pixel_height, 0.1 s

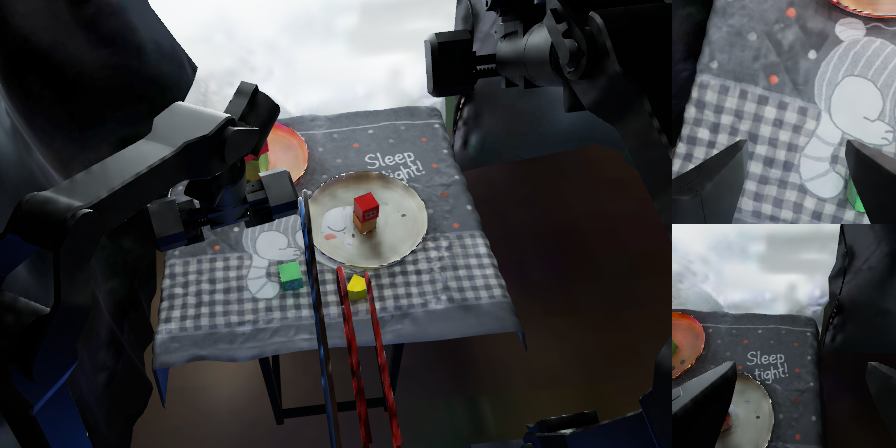R 171 374 535, -12 58 80, 99 -1 16, 70. L -159 602 474, -15 94 30, 93 3 37, 52. Camera 710, -1 78 62, 100 1 0

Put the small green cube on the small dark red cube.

R491059336500500500499 L271255075510510502501
